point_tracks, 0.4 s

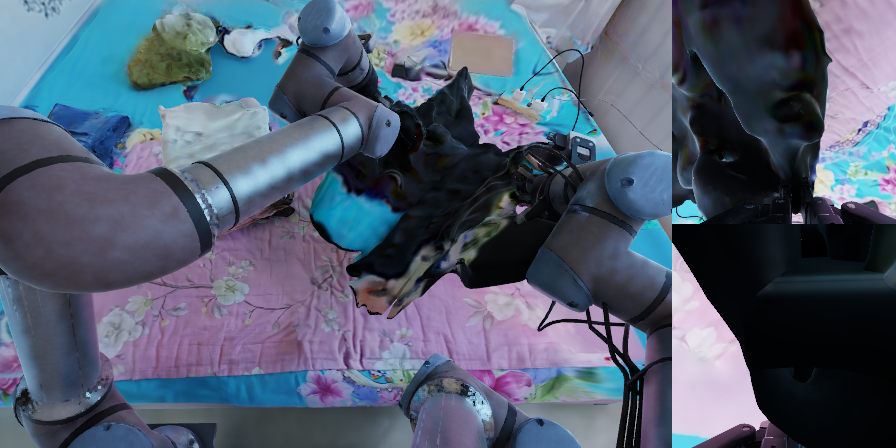R 361 -50 696, 7 -3 100, -65 -76 3, 9. L 96 -270 836, 39 14 91, -71 -58 40, 10. Camera 828, 1 -57 -82
0: (555.8, 194.8, 0.576)
1: (527.6, 203.9, 0.695)
2: (517.6, 192.4, 0.696)
10: (360.1, 82.6, 0.727)
11: (372.3, 105.3, 0.842)
12: (382.2, 111.1, 0.830)

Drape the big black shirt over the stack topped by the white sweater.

0: (557.1, 194.3, 0.577)
1: (526.5, 201.6, 0.696)
2: (519.7, 193.7, 0.696)
10: (359.1, 79.6, 0.720)
11: (372.9, 103.3, 0.834)
12: (379.7, 107.2, 0.826)
